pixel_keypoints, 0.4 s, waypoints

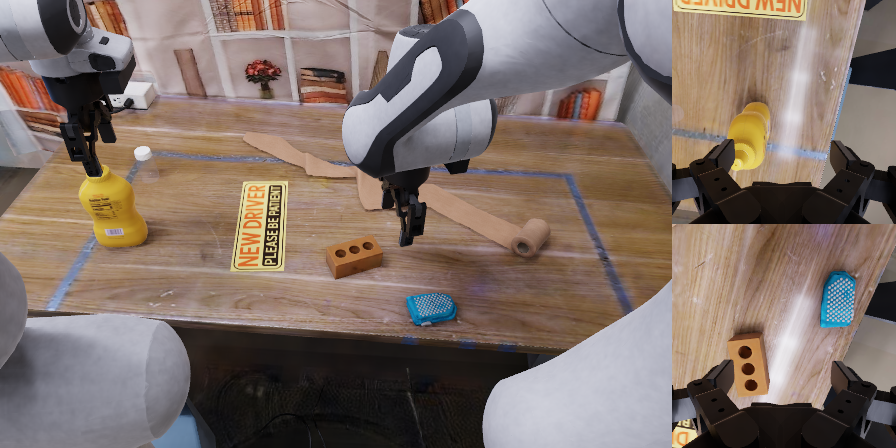R 102 -2 825, -3 71 70, 25 69 -68, 85. L -376 -111 784, -2 72 69, 9 69 -72, 85. Camera 731, 3 -71 -70

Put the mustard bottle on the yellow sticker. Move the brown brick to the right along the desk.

R523445607509491591531548602 L229298575247419572260366565
